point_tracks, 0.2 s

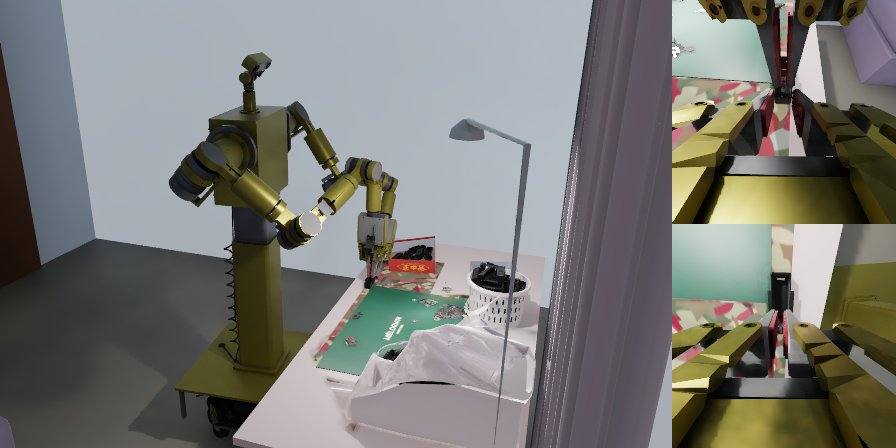R 117 160 1991, -1 94 34, -95 -12 29, 6. L 126 163 2024, -22 87 -44, -96 -10 28, 21. Base. Camera 872, 0 -94 -34
0: (372.4, 238.6, 1.950)
1: (375.0, 272.9, 1.988)
2: (367.5, 271.9, 1.995)
10: (379.9, 241.0, 2.076)
11: (367.5, 271.9, 2.029)
12: (379.3, 273.3, 2.018)
base: (0.000, 0.000, 0.000)

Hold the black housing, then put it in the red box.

0: (372.4, 238.7, 1.950)
1: (376.9, 273.2, 1.986)
2: (365.6, 271.6, 1.997)
10: (379.9, 241.0, 2.076)
11: (368.3, 272.0, 2.029)
12: (378.6, 273.2, 2.019)
